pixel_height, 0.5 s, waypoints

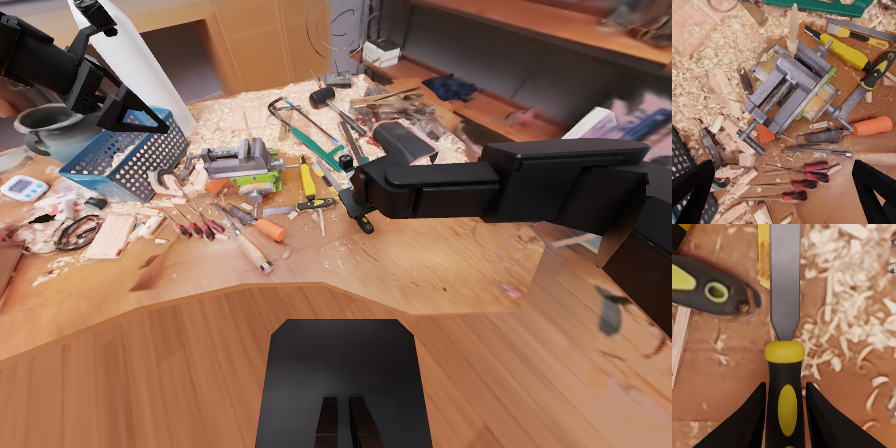R 53 432 296, -11 97 23, 89 -1 46, 28. L -340 212 352, 34 86 39, 75 0 -66, 99. Base. Camera 465, 0 86 51, 100 0 0

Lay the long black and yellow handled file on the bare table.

R368220051504502503472 L147114254501500500500 B500500500
